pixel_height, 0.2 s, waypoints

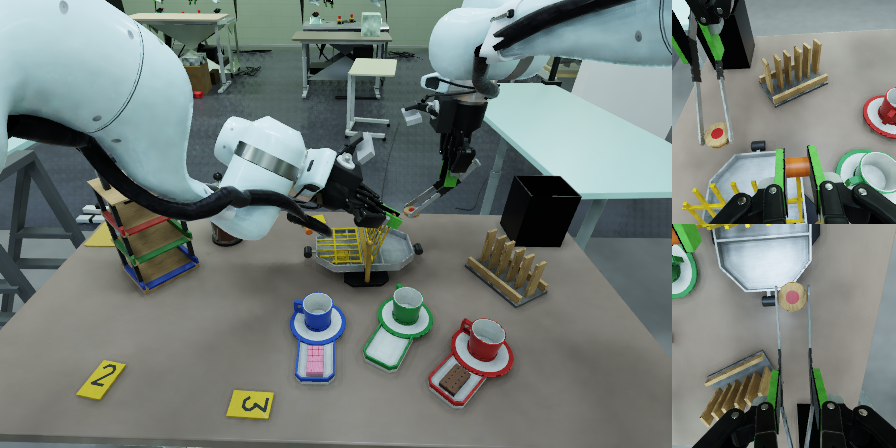R 239 370 717, -5 100 0, -5 -1 100, 31. L 112 407 614, 87 50 4, 5 0 -100, 22. Camera 563, 0 57 83, 100 -1 0

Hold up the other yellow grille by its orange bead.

R456169206499500500499 L395220154499500503478
